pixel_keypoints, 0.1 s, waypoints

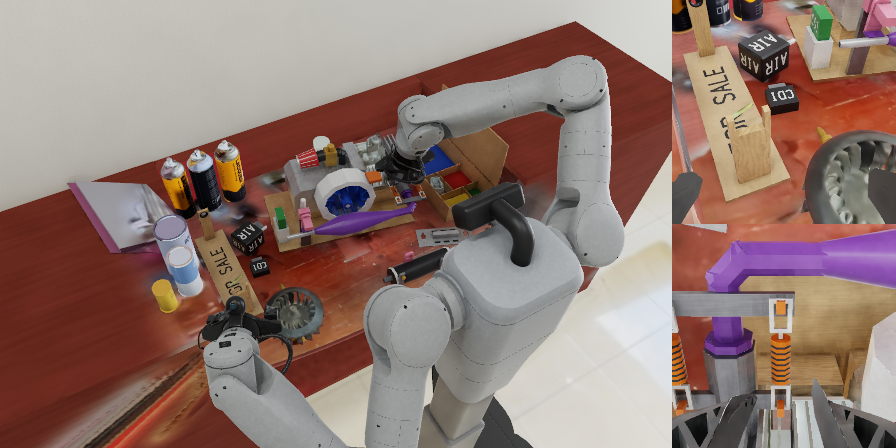R 160 -111 1425, -8 42 91, -96 22 -19, 33. L -185 176 1142, -6 -25 97, 99 -10 4, 82. Camera 1178, 0 -65 -76

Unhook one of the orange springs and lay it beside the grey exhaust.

R570406511569437510553443511
